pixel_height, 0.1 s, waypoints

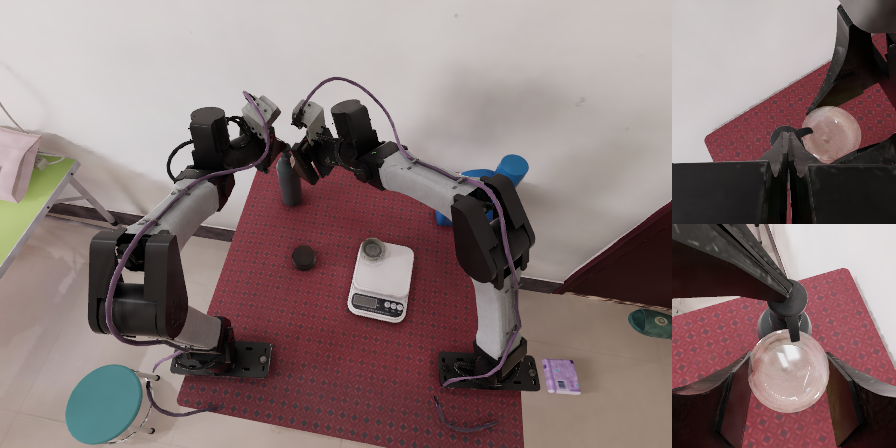R -78 690 558, -80 43 42, 47 1 88, 55. L -118 642 567, 64 27 72, 73 8 -68, 0. Camera 864, 0 87 49, 100 0 0

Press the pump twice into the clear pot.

R302161174500500500485 L281156194490499501500
